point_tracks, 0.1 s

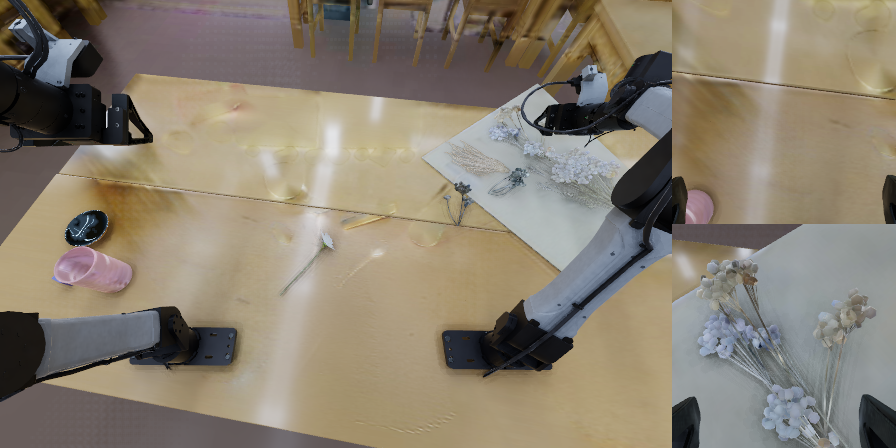R 550 -256 688, 1 -28 96, 100 -1 -1, 79. L -342 -135 417, 4 1 100, 100 0 -4, 98. Camera 617, -1 -46 -89
0: (597.4, 117.7, 0.573)
1: (534.3, 122.7, 0.689)
2: (573.8, 122.1, 0.687)
10: (18.4, 98.7, 0.297)
11: (150.2, 135.2, 0.415)
12: (75.1, 136.0, 0.419)

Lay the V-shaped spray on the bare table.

0: (607.8, 114.9, 0.584)
1: (542.4, 119.4, 0.697)
2: (579.9, 117.8, 0.700)
10: (18.5, 98.7, 0.297)
11: (150.2, 135.2, 0.415)
12: (75.2, 136.0, 0.419)
